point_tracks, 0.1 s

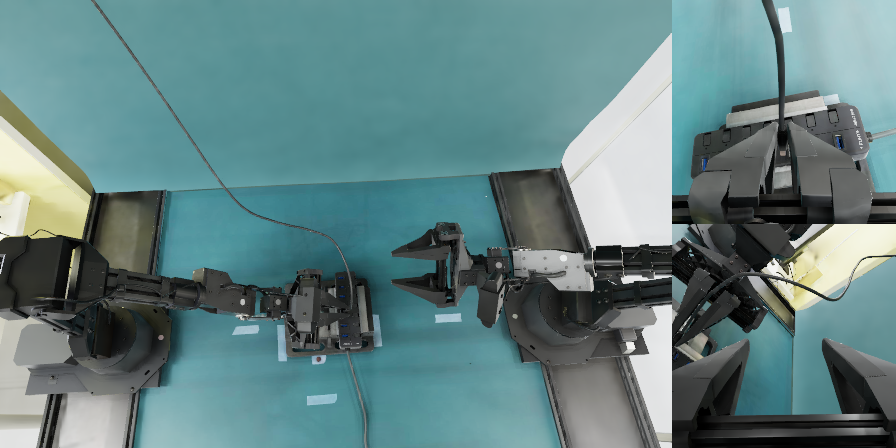R 109 78 710, -100 5 9, -8 -88 -47, 55. L 17 178 828, 85 18 49, -5 96 -27, 7. Camera 917, 0 -43 -90
0: (468.5, 266.0, 0.700)
1: (398.6, 285.8, 0.728)
2: (398.2, 250.4, 0.692)
10: (291.3, 306.3, 0.768)
11: (344.1, 317.9, 0.824)
12: (344.7, 304.5, 0.831)

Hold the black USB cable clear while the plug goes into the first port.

0: (464.0, 262.7, 0.704)
1: (394.1, 279.5, 0.736)
2: (394.6, 246.7, 0.695)
10: (290.1, 309.1, 0.777)
11: (342.7, 318.8, 0.833)
12: (343.2, 308.9, 0.838)
